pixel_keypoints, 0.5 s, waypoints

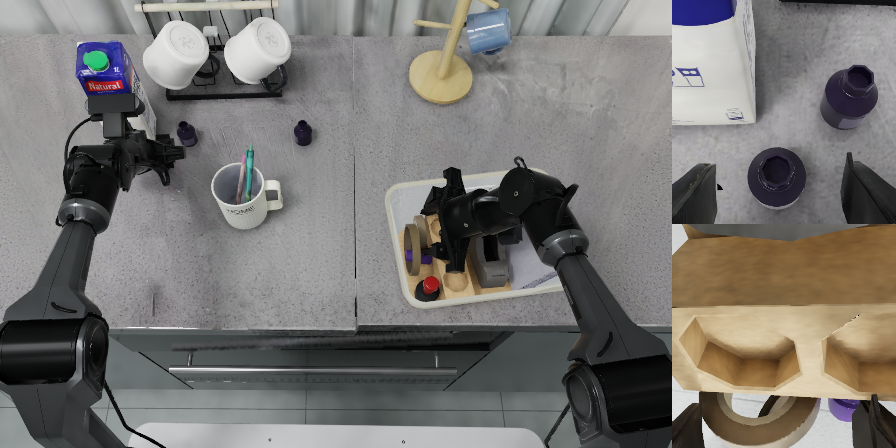R 146 13 860, -47 22 85, -2 97 -26, 60. L -319 -130 909, -5 -26 96, 100 -7 4, 51. Camera 849, 1 -44 -90

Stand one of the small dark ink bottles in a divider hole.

R656482441596465444598536453 L300402550340388544302392544
